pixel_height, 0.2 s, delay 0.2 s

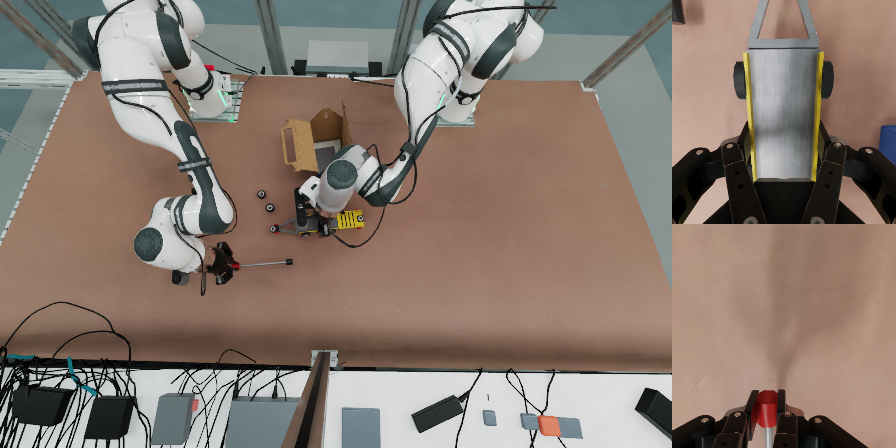R -338 879 143, 13 99 2, -11 -1 99, 20. L -54 858 291, -21 98 1, -13 -4 99, 63. Camera 932, 1 95 32, 100 -1 0

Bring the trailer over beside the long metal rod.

R234266054500500500480 L314228044497505496460
